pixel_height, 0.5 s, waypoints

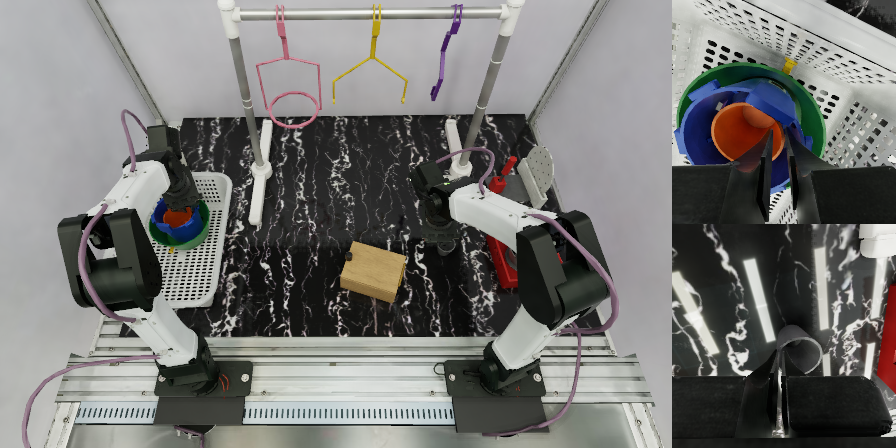R 234 805 428, 22 92 32, 97 -19 -12, 4. L -383 763 507, -23 89 40, 91 5 41, 10. Camera 850, -2 86 51, 100 2 0

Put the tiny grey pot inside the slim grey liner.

R456230098501502498496 L183200116500499500500
